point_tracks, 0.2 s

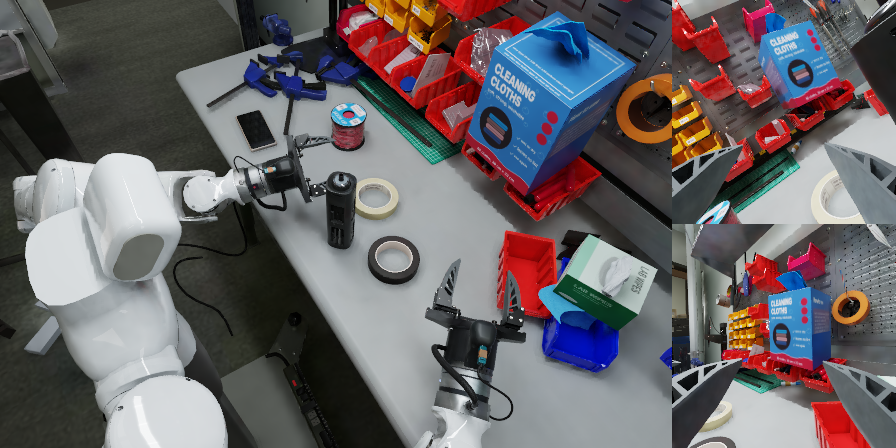R 234 76 710, 27 -89 36, 96 25 -11, 74. L 4 -140 956, 95 -30 3, 30 95 -6, 74. Camera 830, 0 -60 -80
0: (471.1, 346.4, 0.667)
1: (454.0, 264.0, 0.715)
2: (512.8, 279.2, 0.705)
10: (284.5, 175.1, 0.953)
11: (344.7, 179.1, 0.953)
12: (331.4, 137.9, 0.959)

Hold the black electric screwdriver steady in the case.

0: (463.5, 344.0, 0.673)
1: (459.0, 266.0, 0.721)
2: (492.7, 274.7, 0.715)
10: (281.6, 173.3, 0.950)
11: (341.8, 179.3, 0.951)
12: (330.0, 137.9, 0.959)
